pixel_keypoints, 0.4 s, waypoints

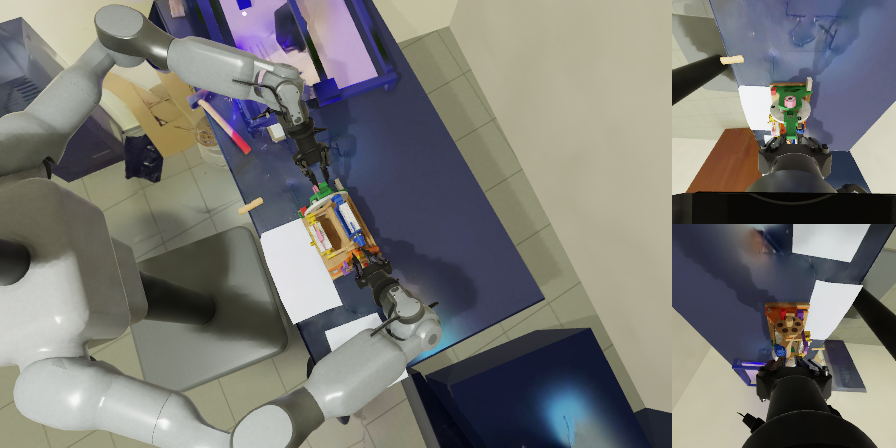R 56 73 1136, -32 -44 84, -88 46 -10, 24. L -35 -101 1174, 27 71 65, 89 -44 11, 23. Camera 1344, 0 -25 -97

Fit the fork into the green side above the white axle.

R540581500528538500515548500 L474391504490442506483448508
